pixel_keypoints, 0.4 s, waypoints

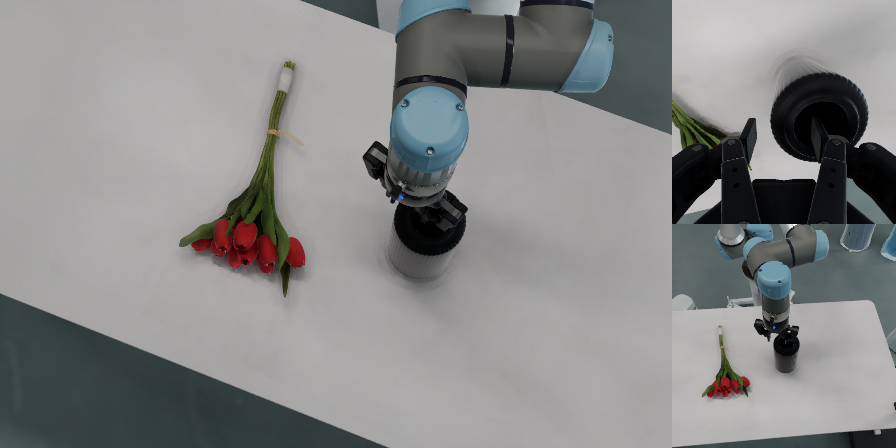R 95 -28 1265, 1 23 97, 78 60 -15, 53. Camera 1429, 0 -22 -97

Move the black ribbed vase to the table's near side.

R579434515549445514596498513
